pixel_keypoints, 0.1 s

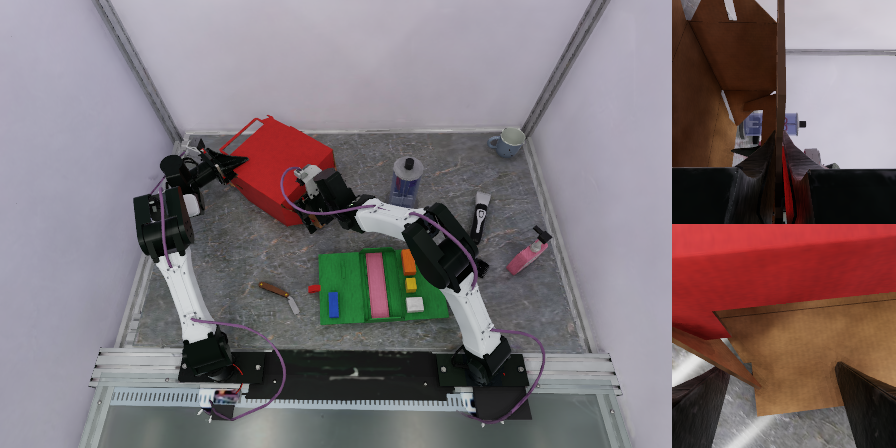R -59 -36 1093, -54 -14 83, 70 -62 35, 86. L -263 -183 1091, 74 -59 31, -4 -50 -87, 2. Camera 970, -4 -50 -87

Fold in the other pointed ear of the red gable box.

R501475502463487496487451498 L373439500407401503409407497
